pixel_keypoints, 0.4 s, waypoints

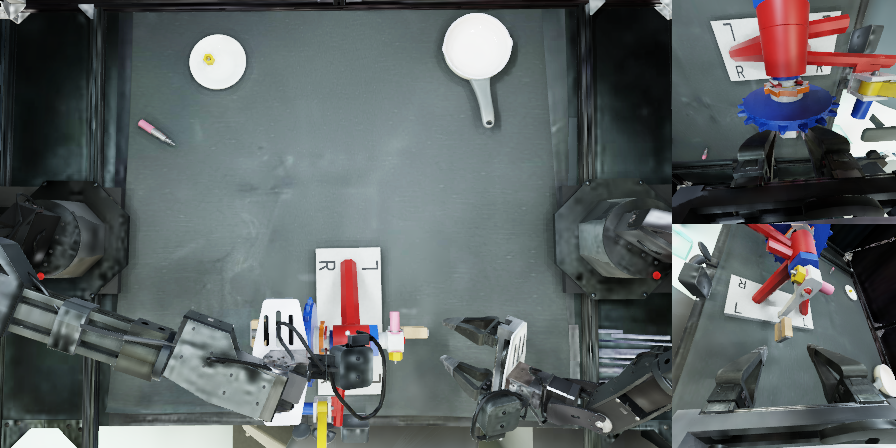R 172 181 719, -76 -23 60, -2 -93 -37, 60. L -77 170 672, -2 5 100, 2 100 -5, 28. Camera 832, -1 -6 -100

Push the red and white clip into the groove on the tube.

R690726500610710501614641499 L436706499448711499447644500
